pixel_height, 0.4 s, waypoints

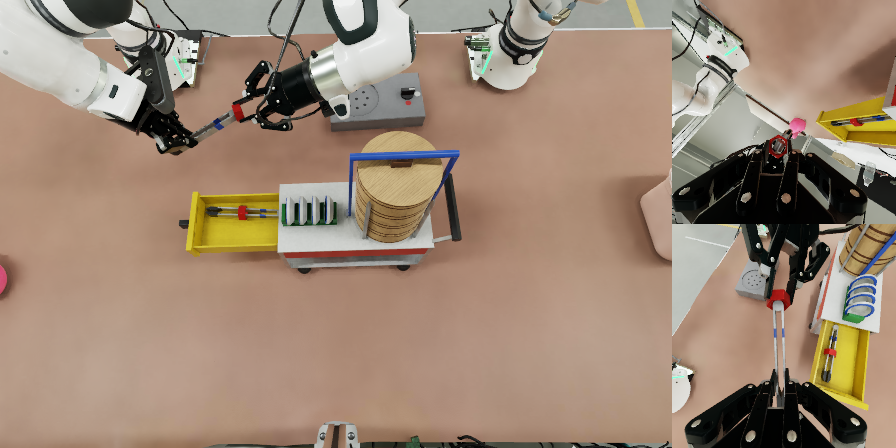R -319 652 435, 36 92 13, 34 0 -94, 16. L -201 615 475, -91 42 -8, 30 51 -81, 32. Camera 933, -2 94 35, 100 2 0

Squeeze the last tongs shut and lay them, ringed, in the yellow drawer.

R187137291497500508484 L243111318500500500468
